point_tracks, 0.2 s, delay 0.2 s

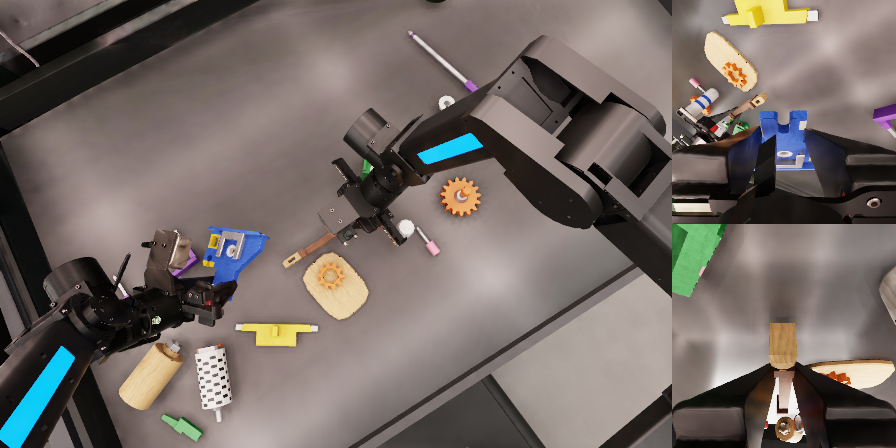R 22 -1 752, -42 47 77, 59 79 -17, 13. L -178 91 652, 53 -21 82, -85 -10 52, 40. Camera 767, -1 -19 -98
0: (383.0, 185.9, 0.659)
1: (342.8, 215.7, 0.755)
2: (354.0, 230.8, 0.749)
10: (148.2, 314.7, 0.553)
11: (204.8, 281.0, 0.667)
12: (232.8, 287.7, 0.636)

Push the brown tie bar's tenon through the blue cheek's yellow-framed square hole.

0: (383.0, 185.8, 0.659)
1: (345.2, 218.2, 0.754)
2: (351.9, 227.3, 0.751)
10: (151.7, 304.1, 0.544)
11: (222.9, 272.3, 0.642)
12: (228.6, 266.4, 0.629)
